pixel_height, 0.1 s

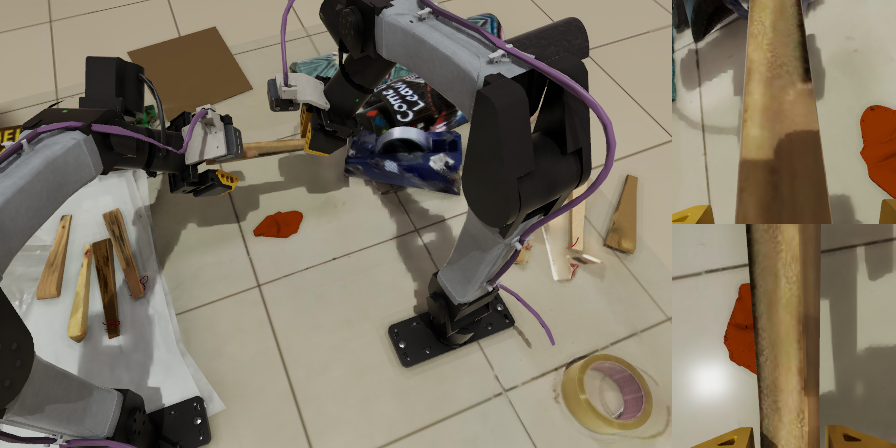R -46 515 450, -55 83 -12, -21 0 98, 20. L -169 526 423, 65 66 39, 16 38 -91, 54. Camera 697, -1 86 50, 100 1 0

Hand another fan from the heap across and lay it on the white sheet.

R308140183501501500480 L228152185508501502501
